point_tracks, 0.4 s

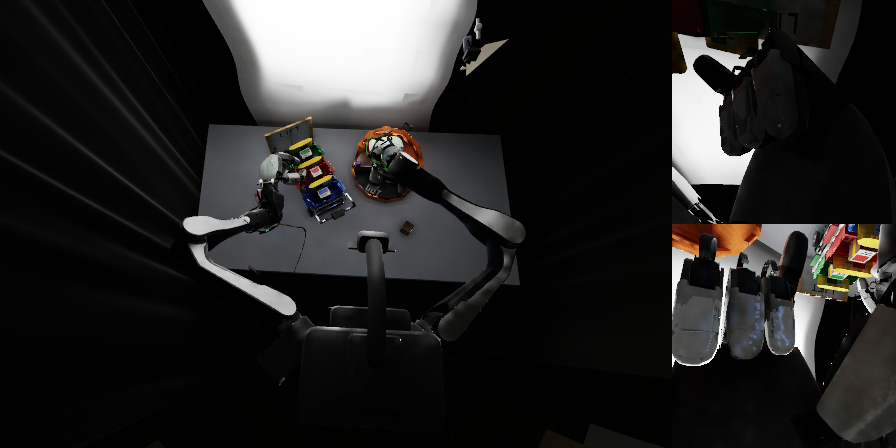R 120 -148 1042, -43 47 77, -9 83 -56, 53, tips 29 115 76, 32 37 83, 25 75 10, 40 75 -2, 55 74 -17. L -124 -198 1169, 87 -47 15, -49 -83 26, 29, tips 34 -101 70, 35 -46 71, 16 -73 11, 30 -72 -4, 44 -72 -18. Camera 1192, 2 -31 -95
0: (397.2, 151.4, 0.950)
1: (375.2, 167.4, 1.062)
2: (374.5, 185.1, 1.022)
3: (0.029, 0.115, 0.076)
4: (0.032, 0.037, 0.083)
5: (0.025, 0.075, 0.010)
6: (0.040, 0.075, -0.002)
7: (0.055, 0.074, -0.017)
10: (269.0, 182.2, 1.151)
11: (296.9, 161.2, 1.175)
12: (303.5, 172.2, 1.163)
13: (0.034, -0.101, 0.070)
14: (0.035, -0.046, 0.071)
15: (0.016, -0.073, 0.011)
16: (0.030, -0.072, -0.004)
17: (0.044, -0.072, -0.018)

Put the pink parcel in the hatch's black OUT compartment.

0: (397.1, 151.4, 0.950)
1: (375.2, 166.6, 1.064)
2: (374.5, 186.0, 1.020)
3: (0.029, 0.114, 0.076)
4: (0.032, 0.037, 0.082)
10: (252.4, 174.2, 1.119)
11: (286.5, 160.8, 1.152)
12: (290.1, 176.5, 1.134)
13: (0.034, -0.103, 0.070)
14: (0.035, -0.046, 0.072)
